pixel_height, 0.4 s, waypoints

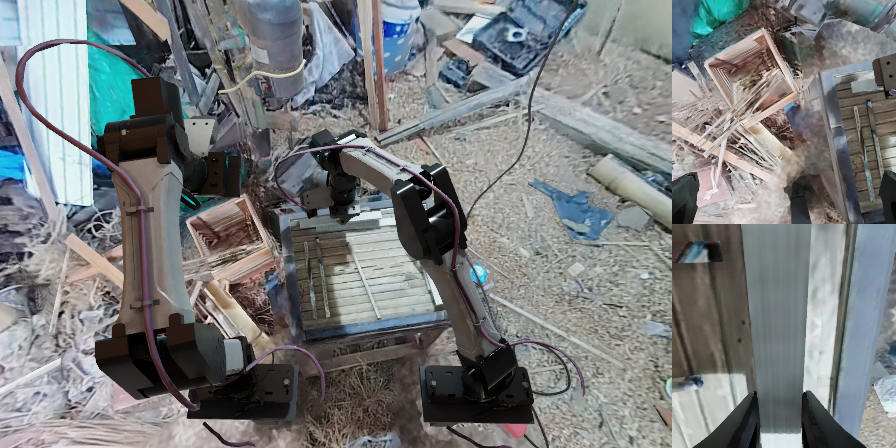R 9 827 539, -1 100 0, -14 0 99, 20. L -227 554 434, 1 89 46, 100 0 -2, 90. Camera 869, -1 85 53, 100 1 0

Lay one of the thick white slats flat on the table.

R343221062499544499487
